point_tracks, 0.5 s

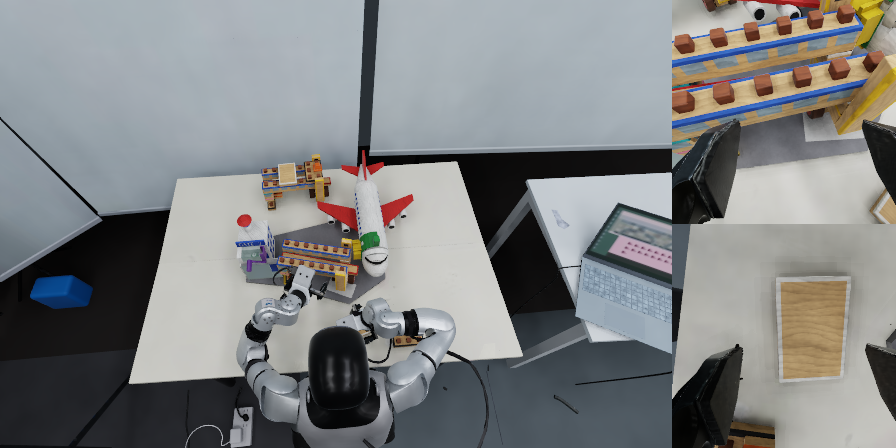R 66 320 1078, -25 52 82, -33 -84 43, 78. L -70 165 1058, 33 -37 87, 92 34 -21, 78. Camera 1153, -2 -52 -85
0: (370.4, 316.6, 0.980)
1: (363.2, 344.2, 1.057)
2: (351.8, 313.2, 1.099)
10: (295.6, 300.9, 0.954)
11: (327.8, 284.8, 1.048)
12: (298.2, 272.7, 1.068)

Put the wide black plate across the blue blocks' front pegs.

0: (395.2, 326.5, 0.946)
1: (376.6, 354.1, 1.017)
2: (366.2, 320.1, 1.056)
10: (301.4, 311.5, 0.962)
11: (337.1, 304.6, 1.047)
12: (311.9, 284.4, 1.078)
